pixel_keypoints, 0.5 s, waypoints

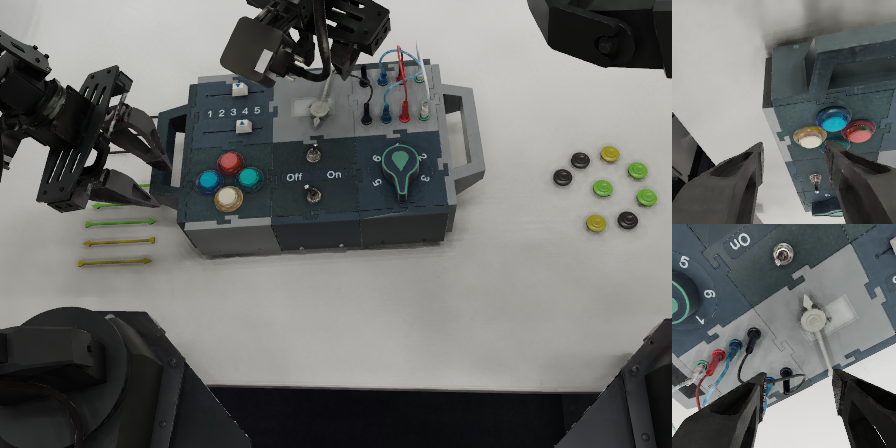R -10 -177 675, 13 40 91, -84 -44 31, 40. L -194 -44 665, 48 45 75, 17 -89 42, 39. Camera 706, -8 -44 -90

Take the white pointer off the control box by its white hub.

R451141506496274507448242507 L231344500330402501312478499
